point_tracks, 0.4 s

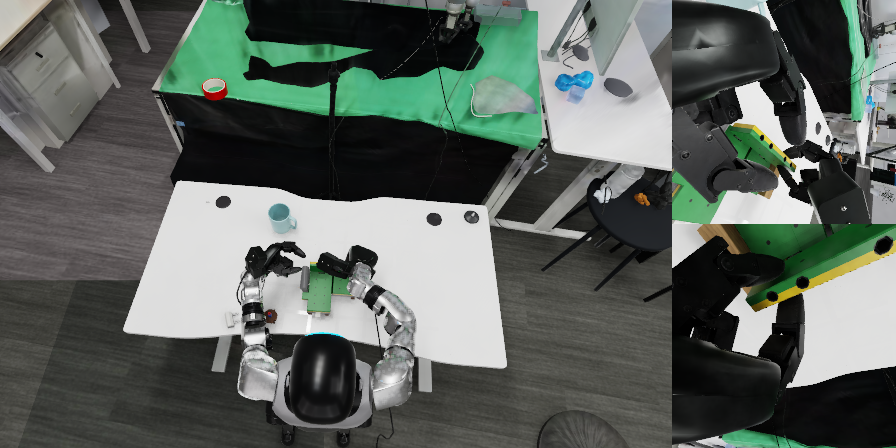R 37 140 1252, -34 47 81, 7 -85 53, 14, tips -8 74 129, -7 98 127, -48 45 63. L -103 113 1161, 97 24 -4, -23 88 -42, 31, tips 5 -69 132, 6 -104 130, -40 -46 63. Camera 1255, 2 -51 -86
0: (362.6, 252.4, 1.155)
1: (347.2, 273.0, 1.243)
2: (347.8, 263.4, 1.261)
3: (-0.008, 0.074, 0.129)
4: (-0.007, 0.098, 0.127)
5: (-0.048, 0.045, 0.063)
10: (261.8, 252.5, 1.166)
11: (298.8, 270.3, 1.150)
12: (303.4, 254.4, 1.172)
13: (0.005, -0.069, 0.132)
14: (0.006, -0.104, 0.130)
15: (-0.040, -0.046, 0.063)

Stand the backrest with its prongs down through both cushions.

0: (362.3, 254.2, 1.166)
1: (347.3, 272.5, 1.258)
2: (347.6, 266.8, 1.269)
10: (261.8, 252.6, 1.166)
11: (298.5, 271.4, 1.149)
12: (303.7, 253.5, 1.173)
